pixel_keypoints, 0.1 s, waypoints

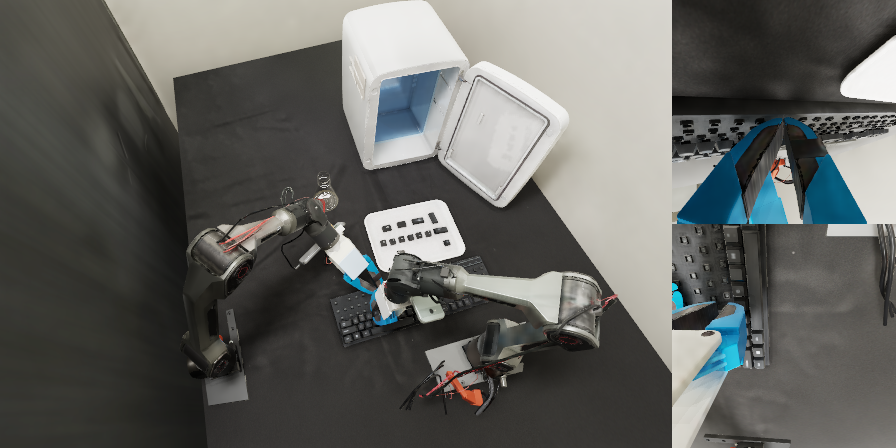R 106 226 919, 0 48 88, 29 84 -46, 13. L 109 170 958, 58 68 45, 72 -68 11, 0. Camera 955, -2 -48 -88

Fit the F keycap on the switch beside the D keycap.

R546611499538618503544645496 L516557518541596519536603519
